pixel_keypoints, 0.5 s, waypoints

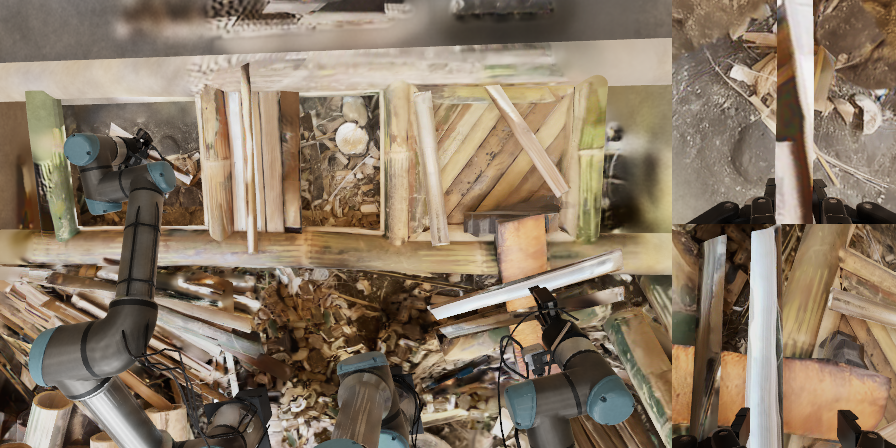R 444 174 1119, -3 -40 91, -34 -86 -39, 72. L -546 -208 1475, 14 -11 98, -53 83 17, 31. Camera 1446, -15 10 -98

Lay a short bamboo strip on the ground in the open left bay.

R723666500704643501696590499 L299394528320400524323391528
